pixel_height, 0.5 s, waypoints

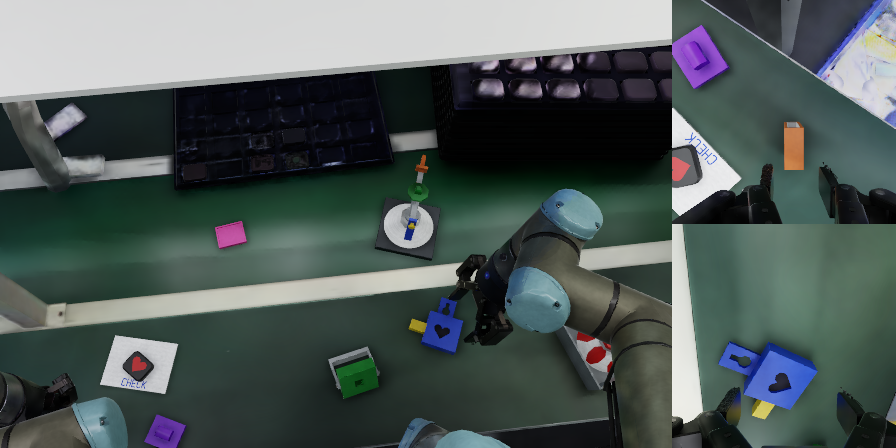R 220 943 269, -30 93 -20, 18 -15 -97, 78. L -452 939 107, 0 100 0, -77 0 -64, 40. Camera 1024, 0 90 43, 100 0 0

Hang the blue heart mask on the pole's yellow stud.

R458307066481424532500 L055416085500500500499
